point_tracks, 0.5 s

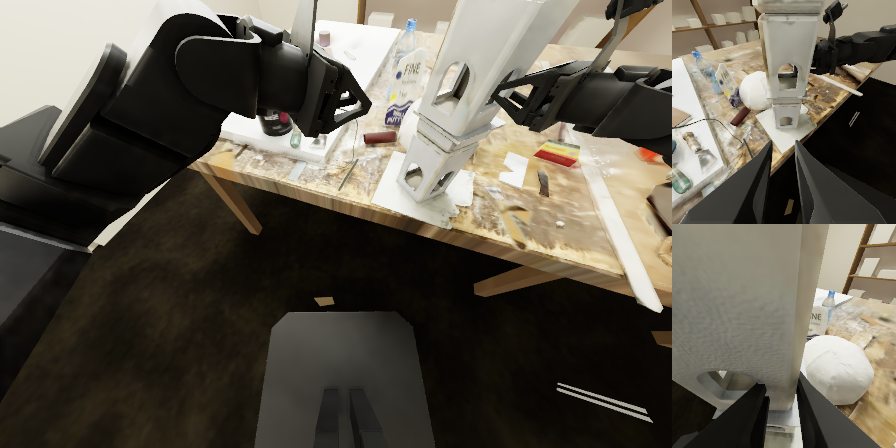R 282 -226 316, -51 -58 63, 85 -45 27, 26. L 28 -163 250, 80 -17 58, 48 76 -44, 25. Base. Camera 418, 0 -51 -86
0: (605.1, 101.7, 0.239)
1: (495.4, 93.1, 0.309)
2: (512.1, 86.1, 0.322)
10: (265.6, 74.9, 0.181)
11: (366.6, 109.7, 0.240)
12: (348.5, 93.7, 0.260)
base: (0.000, 0.000, 0.000)

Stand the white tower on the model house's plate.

0: (602.4, 104.1, 0.244)
1: (500.1, 93.0, 0.318)
2: (507.4, 90.1, 0.324)
10: (265.8, 74.7, 0.181)
11: (366.8, 109.8, 0.240)
12: (348.5, 93.6, 0.260)
